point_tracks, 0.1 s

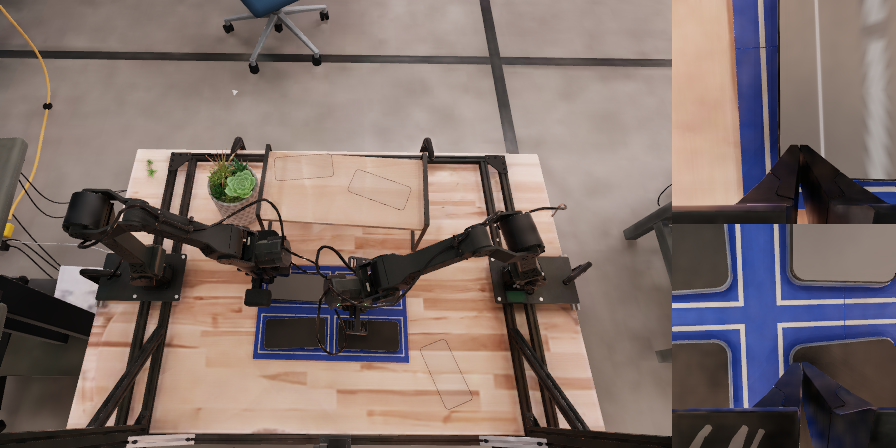R 29 187 999, -31 32 90, 6 -93 35, 0. L -163 131 1041, 24 36 90, -6 93 -36, 0. Camera 1028, 1 -42 -91
0: (365.6, 291.3, 0.891)
1: (347.4, 303.7, 0.996)
2: (347.8, 295.6, 1.003)
10: (252.6, 262.2, 0.933)
11: (272.2, 278.9, 1.038)
12: (273.1, 271.3, 1.045)

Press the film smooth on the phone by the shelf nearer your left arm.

0: (365.6, 291.2, 0.892)
1: (347.4, 303.7, 0.996)
2: (347.8, 295.6, 1.003)
10: (252.2, 261.6, 0.930)
11: (271.8, 278.5, 1.034)
12: (272.8, 270.8, 1.042)
